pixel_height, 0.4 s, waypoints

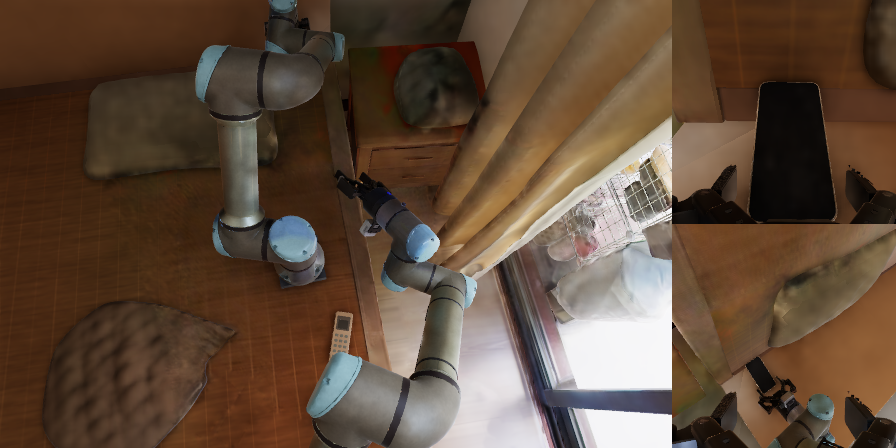R 35 1050 542, -53 34 77, -74 -63 -23, 87. L -164 1170 1137, -7 89 46, -99 0 -14, 88. Camera 1284, 0 93 36, 100 0 0

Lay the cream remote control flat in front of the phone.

R382177323496513499500 L302047158489525516500
